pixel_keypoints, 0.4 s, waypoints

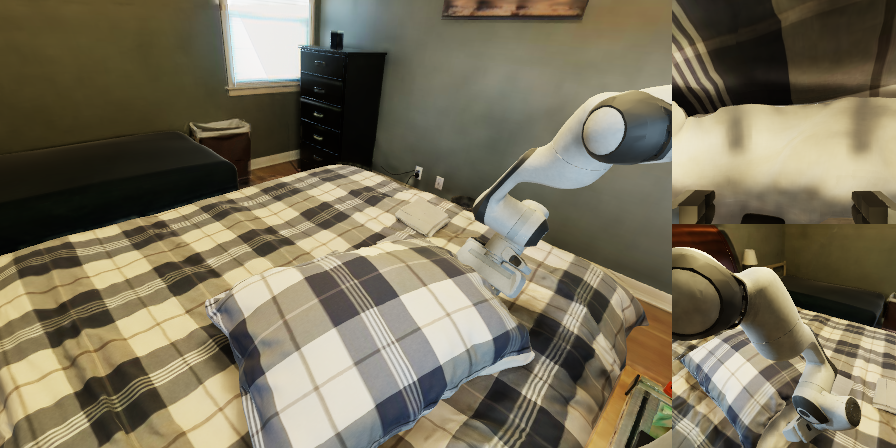R 402 184 956, -56 82 16, 49 47 -73, 78. Camera 753, 5 -86 -51

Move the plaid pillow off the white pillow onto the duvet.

R645531471607567470634598469
